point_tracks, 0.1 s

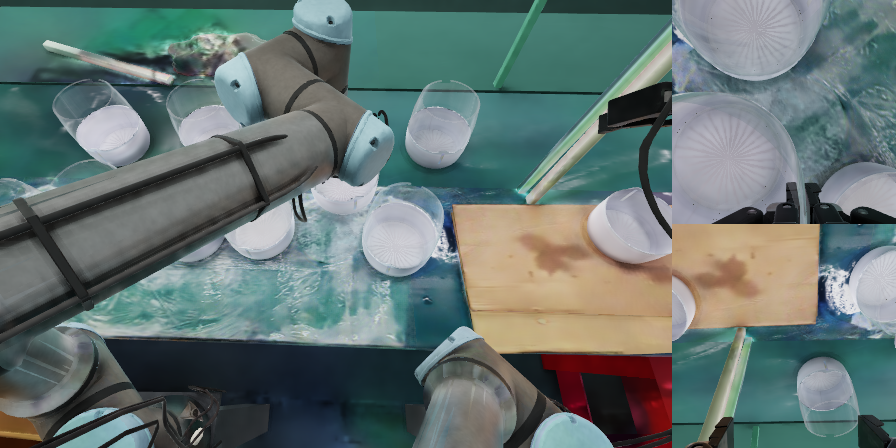R 368 -119 407, 3 -4 100, -100 -3 3, 88. L -28 -100 684, -5 52 85, -62 65 -43, 8. Camera 748, -1 -45 -89
0: (761.6, 91.0, 0.287)
1: (685.3, 126.5, 0.405)
2: (594.0, 125.0, 0.408)
10: (322.9, 130.5, 0.581)
11: (317.8, 179.2, 0.678)
12: (326.5, 171.1, 0.690)

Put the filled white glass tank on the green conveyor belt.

10: (332.8, 86.4, 0.629)
11: (327.8, 136.7, 0.728)
12: (333.7, 131.7, 0.736)
